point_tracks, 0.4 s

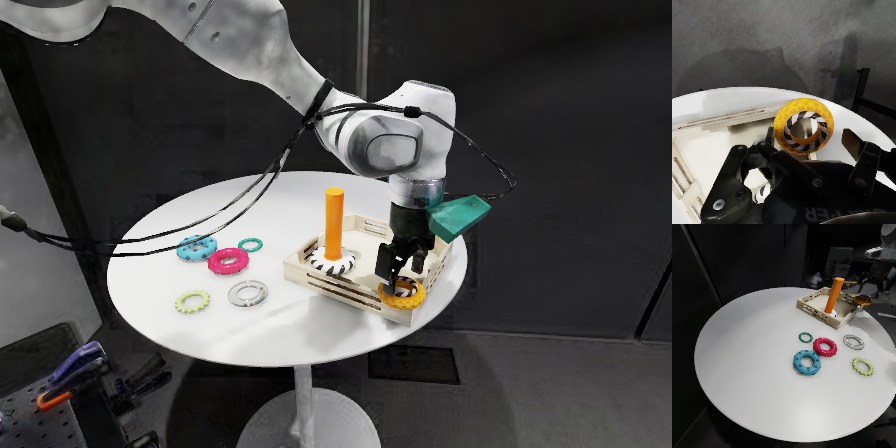R 124 108 696, -3 89 46, -69 32 -65, 88. Camera 520, 0 -88 -48
0: (410.8, 225.1, 0.641)
1: (419.0, 271.2, 0.731)
2: (385.6, 295.9, 0.661)

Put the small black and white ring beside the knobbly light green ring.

0: (409.5, 228.0, 0.642)
1: (419.5, 272.5, 0.734)
2: (384.8, 297.9, 0.666)
